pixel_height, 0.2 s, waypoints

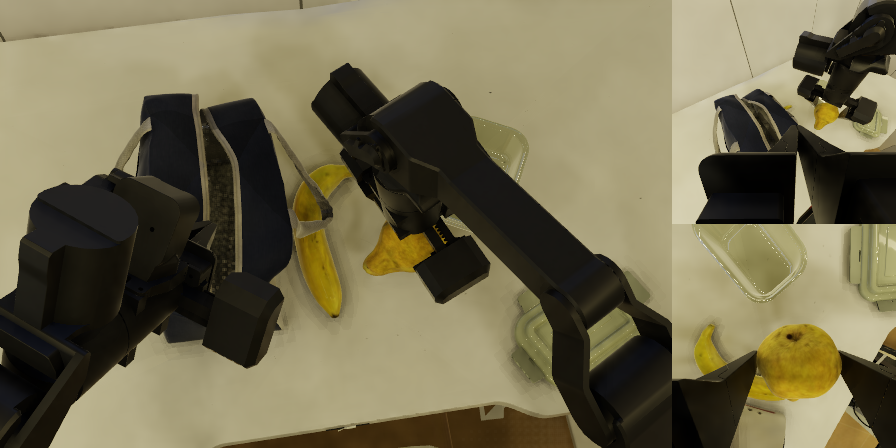R 84 804 359, 14 98 11, 50 2 -86, 68. L -103 593 263, 37 60 71, 89 0 -46, 0. Camera 923, 0 91 42, 100 0 0

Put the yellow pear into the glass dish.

R451186118504459494489 L204234329500500500500
